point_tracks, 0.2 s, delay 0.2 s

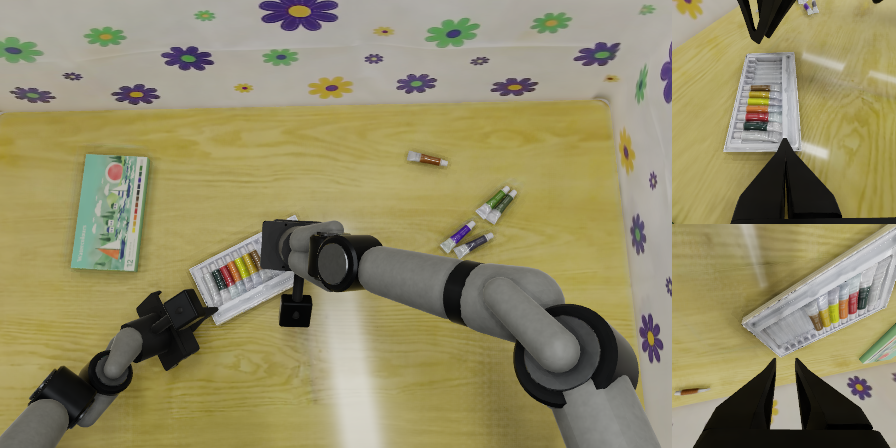R -64 25 1037, -17 -7 98, -98 -6 -17, 23. L -188 132 1054, 68 -23 70, 48 86 -18, 0. Camera 1081, 0 -22 -97
0: (302.3, 249.4, 0.919)
1: (306.9, 241.5, 1.041)
2: (277.8, 240.0, 1.033)
10: (140.4, 339.7, 0.970)
11: (213.3, 318.2, 1.052)
12: (207.4, 306.4, 1.056)

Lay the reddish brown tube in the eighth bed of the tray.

0: (326.6, 227.4, 0.921)
1: (336.3, 226.5, 1.043)
2: (308.1, 215.5, 1.039)
10: (140.4, 341.1, 0.972)
11: (212.9, 321.0, 1.055)
12: (207.0, 309.2, 1.059)
